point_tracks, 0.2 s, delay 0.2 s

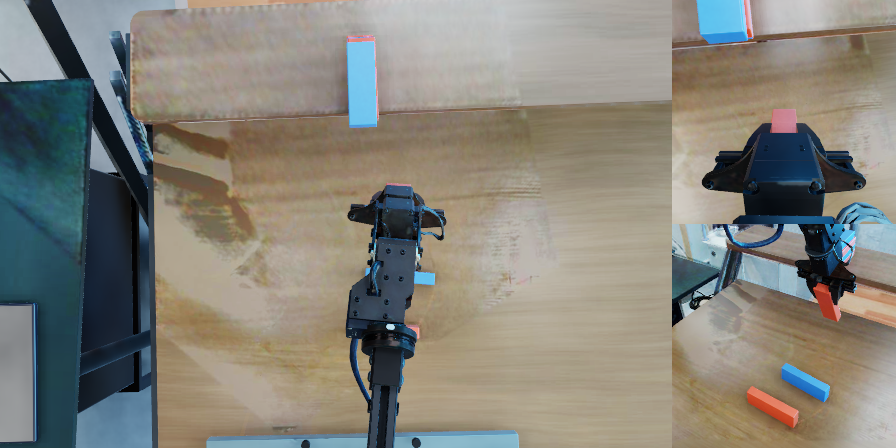R 68 -22 701, 10 -32 94, 99 7 -9, 29. Camera 845, -4 -5 -100
0: (395.6, 241.5, 0.587)
1: (375.1, 203.0, 0.703)
2: (419.6, 205.9, 0.698)

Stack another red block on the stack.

0: (386.0, 284.3, 0.556)
1: (373.8, 204.4, 0.653)
2: (411.1, 207.0, 0.649)
